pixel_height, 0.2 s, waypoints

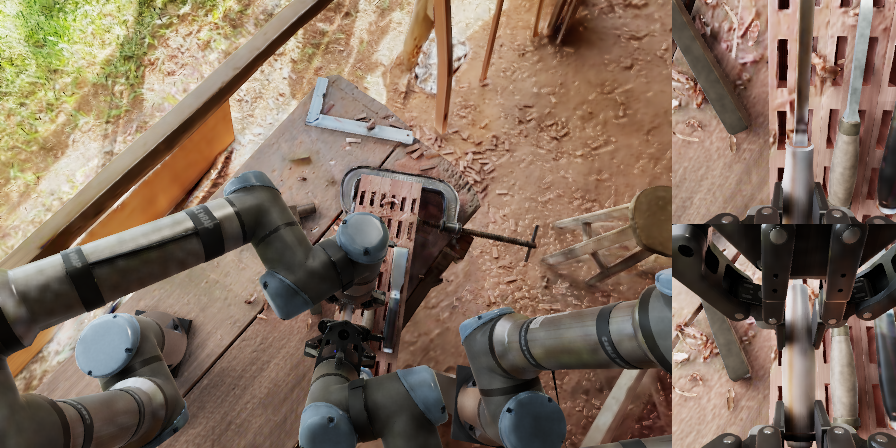R 14 848 10, 8 91 41, 98 0 -18, 23. L 26 849 72, -4 97 -24, 98 0 -19, 22. Camera 1013, 0 96 28, 100 0 0

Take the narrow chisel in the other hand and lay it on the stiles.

R343337164500500500478 L348306163500500500533
